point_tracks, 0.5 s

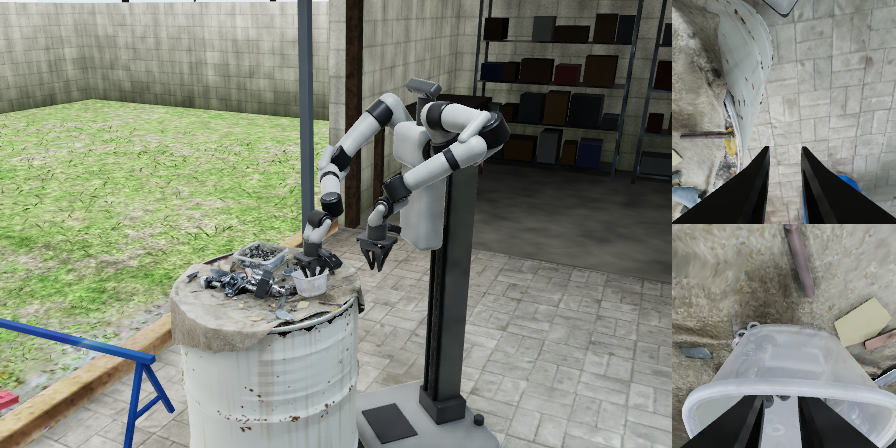R -70 172 1787, -1 94 34, -73 23 -65, 22. L 115 122 1685, 0 94 33, 83 19 -53, 21. Camera 823, 0 -94 -34
0: (312.8, 244.1, 1.745)
1: (318.0, 278.9, 1.800)
2: (307.6, 282.9, 1.773)
10: (377.1, 227.3, 1.645)
11: (382.5, 268.5, 1.674)
12: (370.1, 265.2, 1.696)

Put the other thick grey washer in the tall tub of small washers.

0: (302.4, 222.7, 1.773)
1: (312.0, 258.6, 1.820)
2: (297.5, 262.7, 1.789)
10: (377.0, 227.3, 1.645)
11: (382.4, 268.5, 1.674)
12: (370.1, 265.3, 1.696)
